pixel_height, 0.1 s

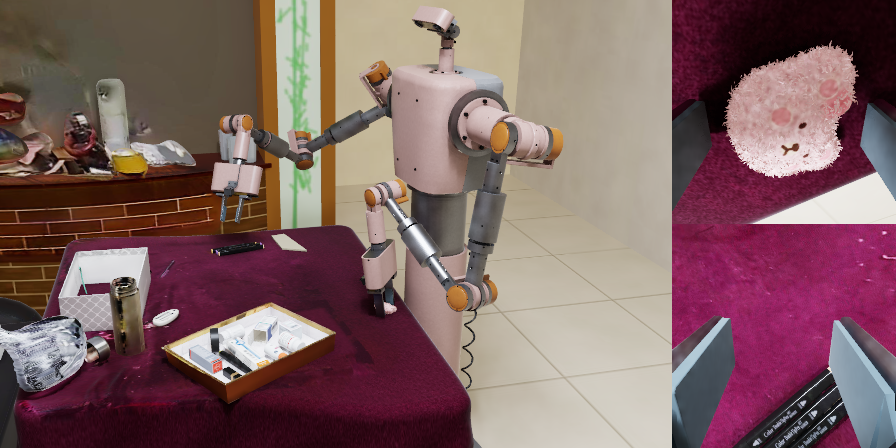R -311 720 2026, -14 88 -46, -96 -1 26, 40. L 127 839 1687, 13 99 -5, 38 0 92, 65. Camera 857, 0 34 94, 100 0 0

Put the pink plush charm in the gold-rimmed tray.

R230218137500500500501 L385306018500499500495
